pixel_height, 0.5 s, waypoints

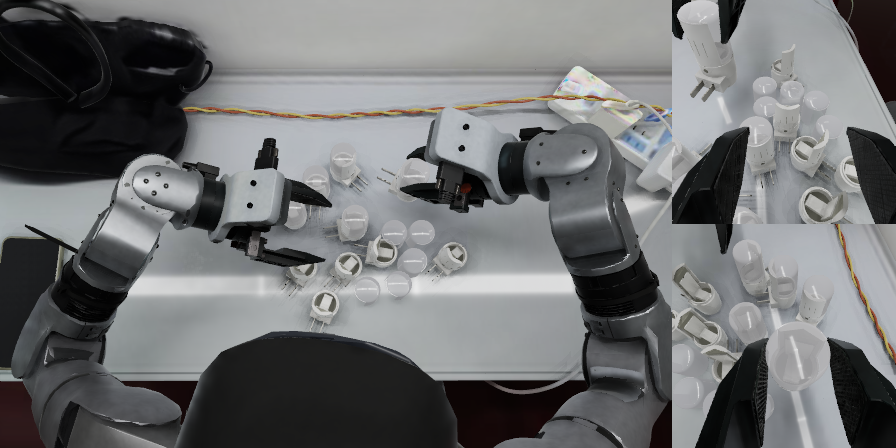R 83 572 178, -74 65 17, 23 1 97, 31. L -15 575 118, 88 47 -12, -12 -3 -99, 54. Camera 707, 0 98 21, 100 0 0

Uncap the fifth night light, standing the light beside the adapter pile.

R371226157500463506486 L320231131500500500499
